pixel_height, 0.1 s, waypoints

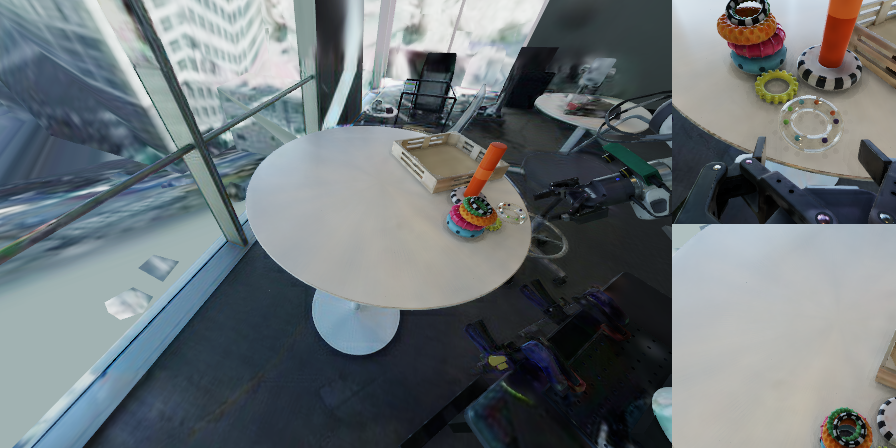R 579 417 470, -81 57 15, 21 3 98, 88. Camera 466, 1 72 69, 100 -2 0

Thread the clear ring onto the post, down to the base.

R537209041502499500500
